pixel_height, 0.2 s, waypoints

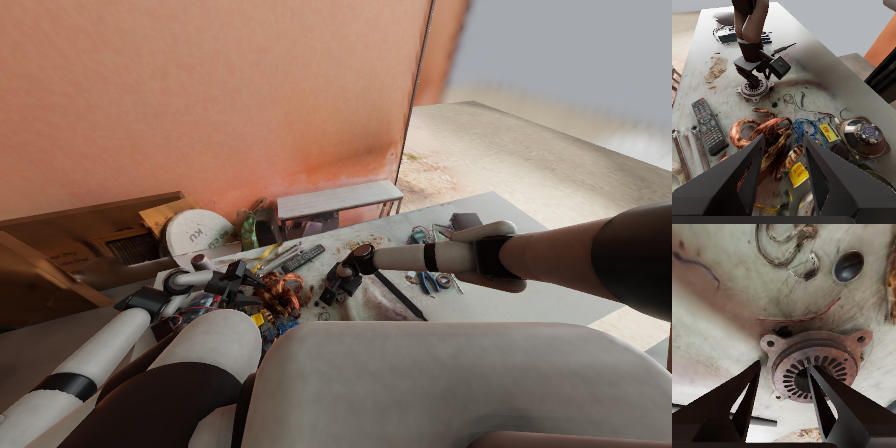R 32 679 336, 0 100 -1, -81 1 58, 56. L -210 548 256, 84 54 0, 0 0 -100, 46. Base. Camera 691, 0 72 70, 100 -1 0

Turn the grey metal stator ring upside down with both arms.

R344289012500500500483 L260294144500500500501
